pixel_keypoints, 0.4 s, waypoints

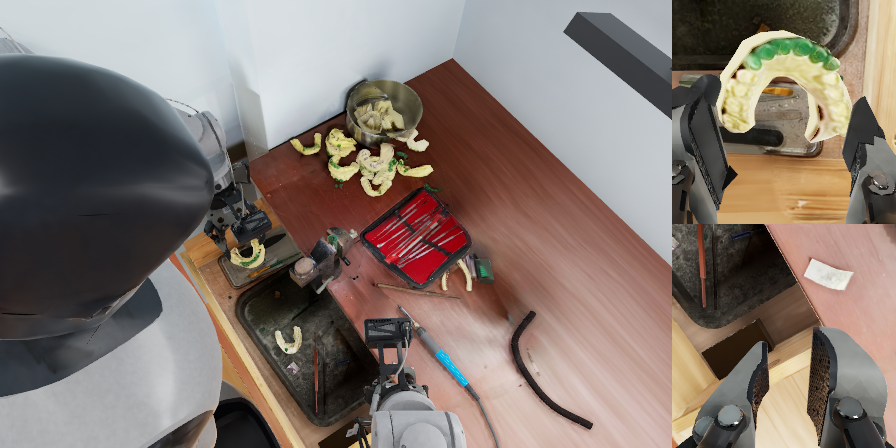R 90 254 882, -2 -2 100, 100 -3 2, 20. L -185 45 1091, 27 78 57, -83 49 -27, 58. Camera 994, 0 -51 -86

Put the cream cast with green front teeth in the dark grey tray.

R566774500541735500569734500 L408535569407612565440594557
